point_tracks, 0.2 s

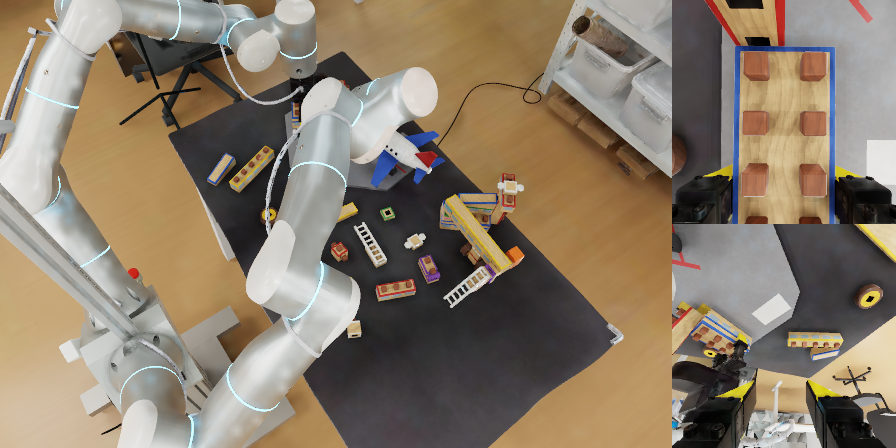R -55 -259 1340, -59 1 81, -56 72 -42, 45. L -100 -330 1596, 0 50 87, 6 86 -50, 63. Camera 1260, 0 -50 -87
0: (342.8, 113.2, 1.244)
1: (321.6, 113.7, 1.354)
2: (306.9, 130.1, 1.327)
10: (300.3, 85.7, 1.493)
11: (303.3, 125.2, 1.576)
12: (302.4, 104.3, 1.617)

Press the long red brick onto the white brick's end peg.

0: (342.9, 113.1, 1.244)
1: (321.7, 113.6, 1.354)
2: (306.8, 130.2, 1.326)
10: (307.0, 83.9, 1.501)
11: (309.3, 118.0, 1.595)
12: (308.8, 107.3, 1.616)
